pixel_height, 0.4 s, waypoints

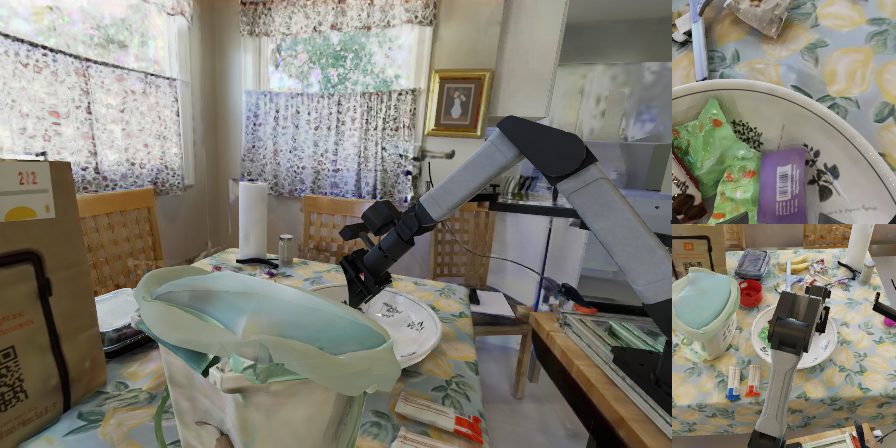R 76 343 701, -54 78 31, 56 6 83, 59. Camera 405, 1 22 98, 100 -5 0

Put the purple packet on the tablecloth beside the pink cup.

R355310040505501502502
